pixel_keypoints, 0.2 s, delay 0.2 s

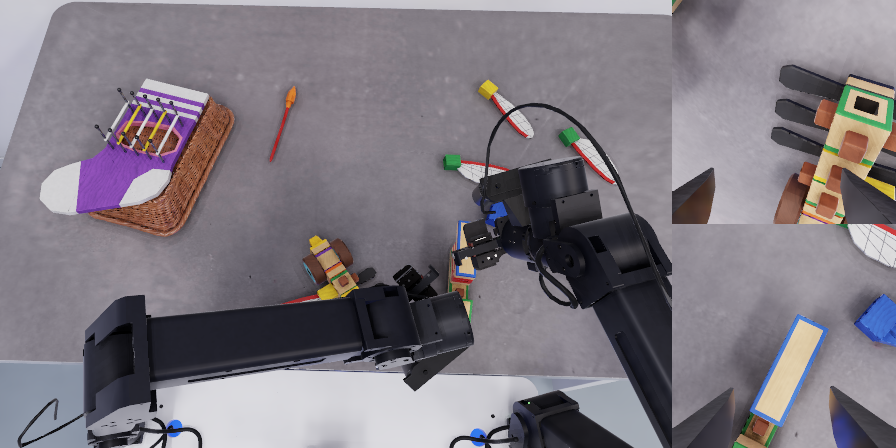R 214 11 696, -15 -6 99, 95 -29 13, 45. L 72 113 736, 7 -7 99, -73 68 10, 59. Camera 824, 0 -39 -92

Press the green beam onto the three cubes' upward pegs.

R696525514629525512673502512 L604676517567645513616629517
